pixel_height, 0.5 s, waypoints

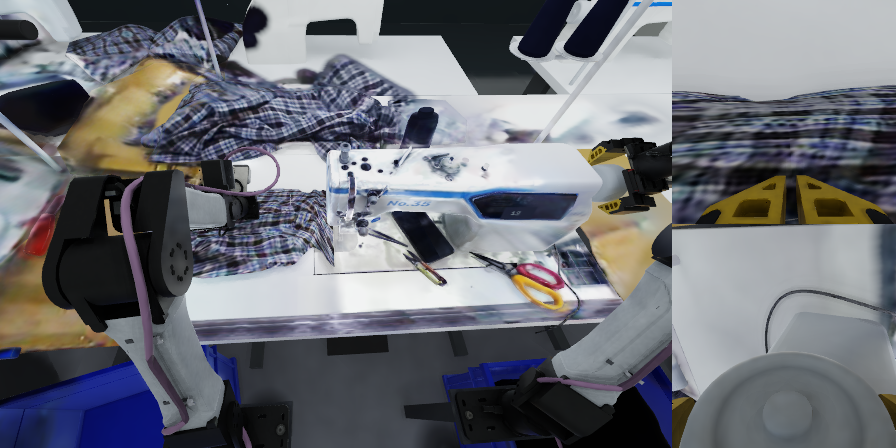R 583 422 407, -12 93 35, 5 36 -93, 94. L -225 577 460, -3 73 69, 100 0 4, 5. Camera 596, 2 82 57, 100 -3 0

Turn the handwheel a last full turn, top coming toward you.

R599185172499500500472 L247202018503499500499
